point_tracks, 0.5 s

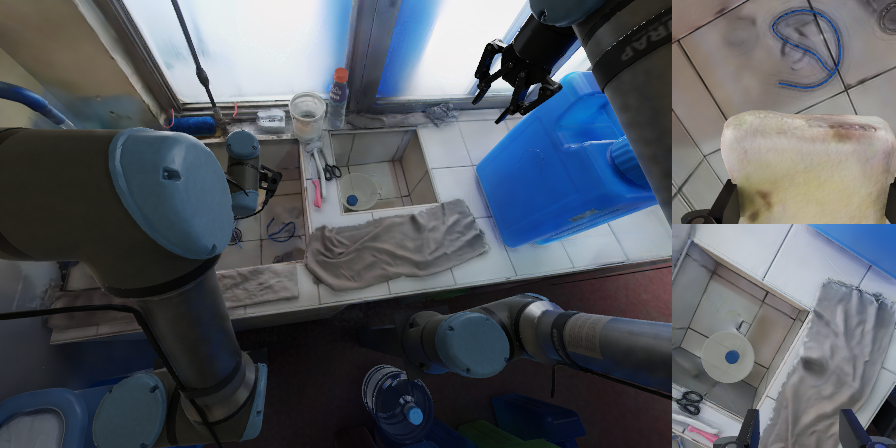R 301 -227 517, -8 38 92, 61 75 -26, 55. L -285 -95 908, -20 32 93, -29 88 -37, 86. Camera 1060, 8 -38 -92
0: (537.6, 47.5, 0.407)
1: (475.2, 96.6, 0.527)
2: (504.3, 121.0, 0.508)
10: (249.7, 180.1, 0.797)
11: (247.1, 209.8, 0.889)
12: (259.6, 183.8, 0.927)

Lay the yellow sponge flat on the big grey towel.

0: (537.6, 47.5, 0.407)
1: (475.3, 96.7, 0.527)
2: (504.2, 120.9, 0.508)
10: (293.9, 184.0, 0.632)
11: (283.6, 214.6, 0.731)
12: (304.6, 189.7, 0.760)
